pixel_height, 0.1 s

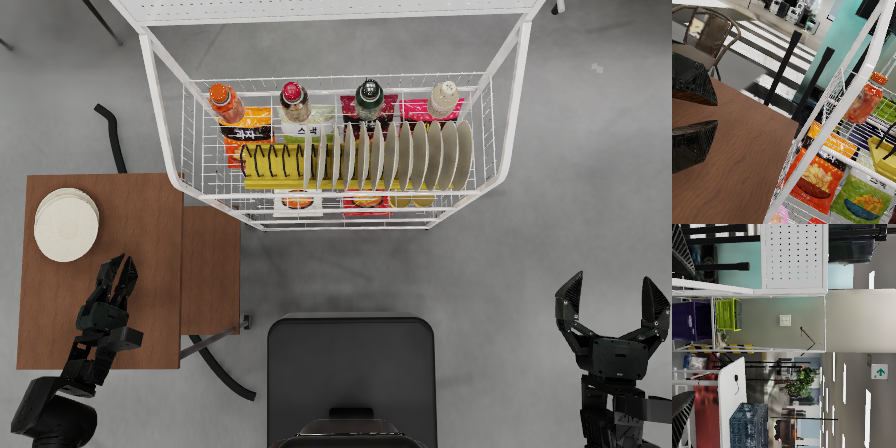R 400 733 10, 9 1 100, 100 0 -9, 94. L -511 1027 21, 7 43 90, 48 78 -41, 14. Camera 1097, -4 99 10, 100 4 0

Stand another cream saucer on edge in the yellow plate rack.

R613264365 L081271086492499528501
